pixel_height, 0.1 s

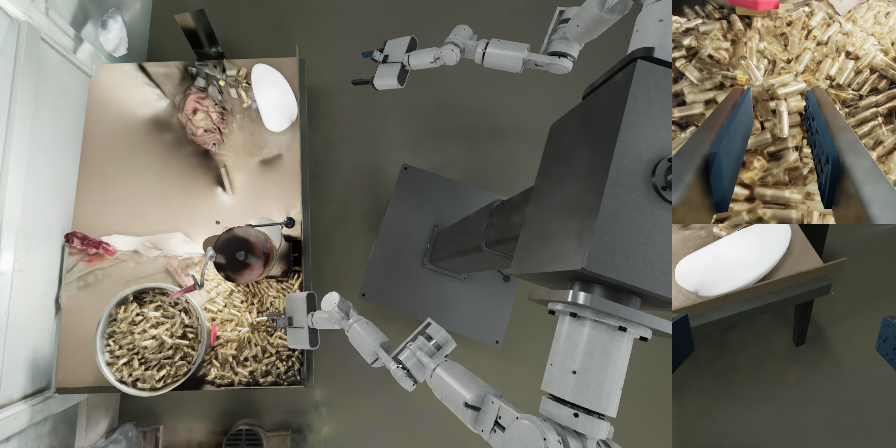R 81 1239 703, -72 65 24, 33 2 94, 94. L -207 1331 -102, -78 63 -6, -8 1 100, 26. Base. Camera 1466, 0 99 15, 100 0 0

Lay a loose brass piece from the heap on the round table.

R361070218500500500500 L270321124499498501501 B500500500
